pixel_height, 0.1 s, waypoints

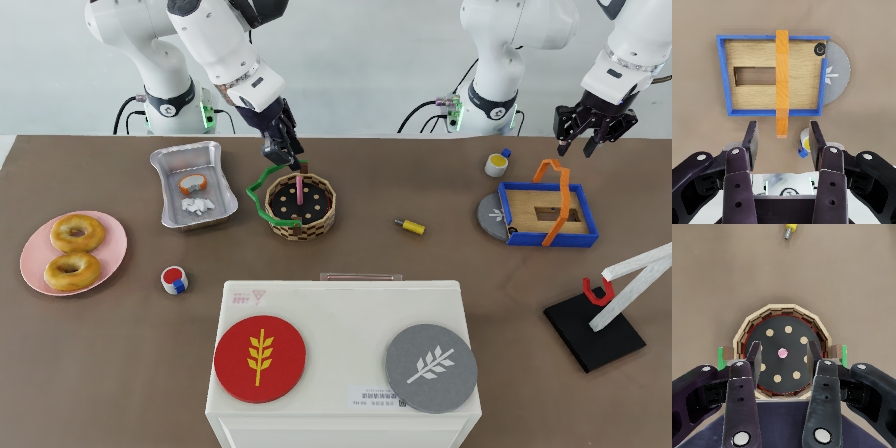R -54 720 689, 43 90 -3, -7 0 -100, 40. L 461 678 682, -4 100 1, -100 -4 0, 45. Camera 887, 2 80 59, 100 -3 0

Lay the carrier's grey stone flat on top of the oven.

R296157166499500500501 L574156197499501497499
